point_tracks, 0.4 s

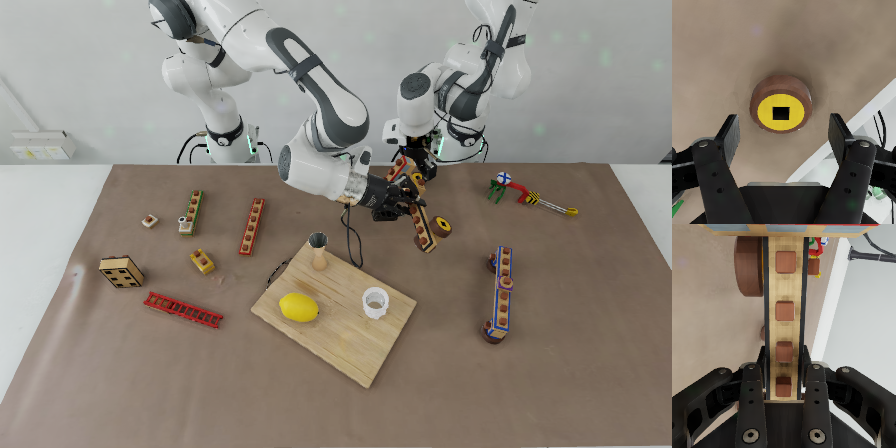R 192 -39 930, 86 25 44, 49 -65 -58, 32. L 247 -155 1176, 21 46 86, -52 -69 50, 70. Camera 897, 1 -59 -81
0: (375.6, 193.4, 0.877)
1: (410.2, 214.9, 0.945)
2: (423.5, 200.1, 0.915)
10: (417.0, 147.3, 1.073)
11: (408.9, 163.4, 1.199)
12: (427.5, 182.1, 1.154)

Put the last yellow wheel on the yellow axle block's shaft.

0: (375.7, 193.4, 0.877)
1: (414.2, 210.5, 0.936)
2: (419.3, 204.7, 0.924)
10: (415.6, 149.4, 1.072)
11: (408.3, 165.1, 1.198)
12: (426.5, 184.1, 1.153)
